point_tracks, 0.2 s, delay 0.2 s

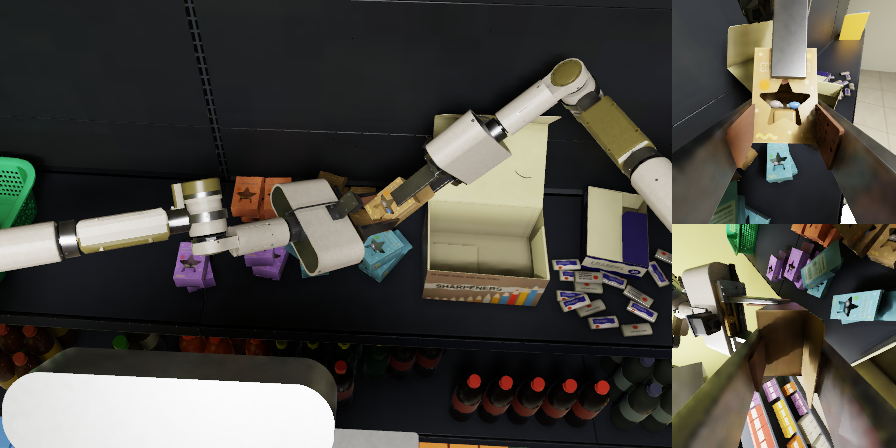R 111 -42 1046, -74 57 35, 51 15 85, 28. L 73 -20 1052, 81 -17 56, 45 79 -41, 45. Camera 1083, 0 -56 -83
0: (467.2, 151.9, 1.004)
1: (399.3, 194.8, 1.025)
2: (412.1, 200.5, 1.066)
10: (319.9, 223.8, 0.984)
11: (391.3, 227.4, 1.039)
12: (372.0, 195.6, 1.065)

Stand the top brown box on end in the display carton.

0: (467.3, 152.0, 1.004)
1: (399.9, 195.1, 1.027)
2: (411.5, 200.2, 1.064)
10: (319.9, 223.9, 0.985)
11: (395.3, 233.8, 1.034)
12: (368.3, 189.5, 1.071)
